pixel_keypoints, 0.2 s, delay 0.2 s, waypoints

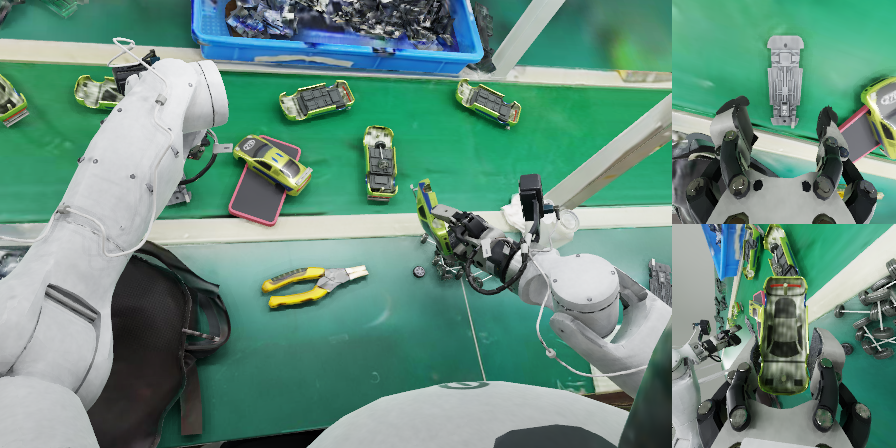R 165 -1 873, -59 -41 69, 36 64 68, 57. L -260 -101 874, -32 16 93, 89 -29 36, 73. Camera 851, 23 -40 -89

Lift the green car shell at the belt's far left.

R656514550604451573618462537 L338368500365391501303414499
